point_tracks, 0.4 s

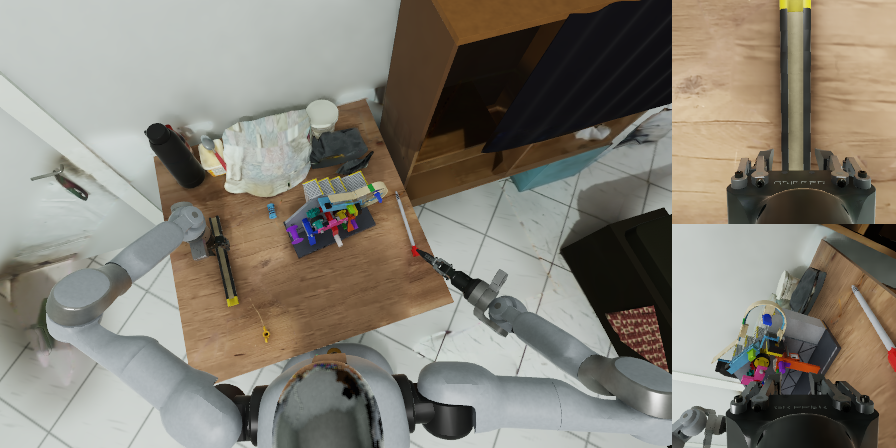R 261 88 1132, -70 -53 48, 39 29 87, 33. L -404 100 1299, 6 35 94, -95 31 -6, 51. Camera 1264, -1 -36 -93
0: (454.0, 275.9, 1.074)
1: (419.1, 250.6, 1.109)
2: (422.3, 254.4, 1.155)
10: (208.6, 242.0, 1.186)
11: (211.7, 255.5, 1.296)
12: (231.2, 249.1, 1.301)

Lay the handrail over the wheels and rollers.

0: (454.0, 275.8, 1.073)
1: (419.1, 250.5, 1.108)
2: (422.4, 254.3, 1.155)
10: (208.9, 242.6, 1.192)
11: (212.4, 255.9, 1.303)
12: (230.8, 249.8, 1.307)
